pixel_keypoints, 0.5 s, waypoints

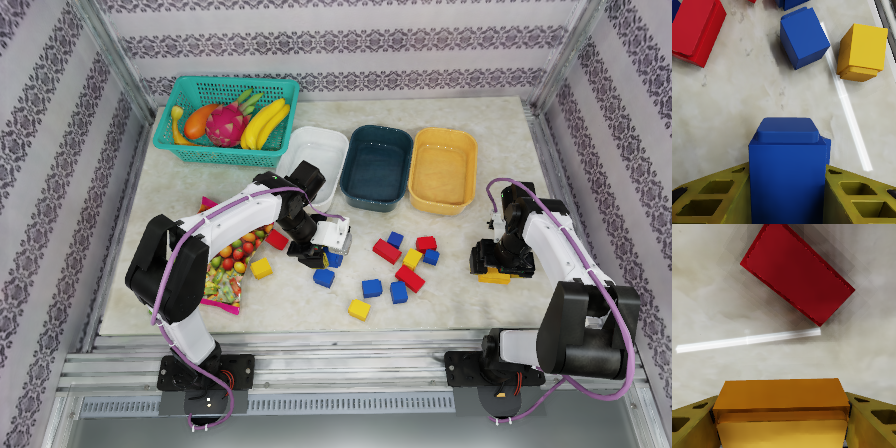R 350 106 930, 2 50 86, 100 7 -6, 63. L -21 70 935, 47 58 67, -30 81 -50, 31. Camera 939, -2 -49 -87

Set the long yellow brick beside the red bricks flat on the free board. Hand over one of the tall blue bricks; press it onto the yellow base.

R701534546673571539688563549 L506451525542510491545500474
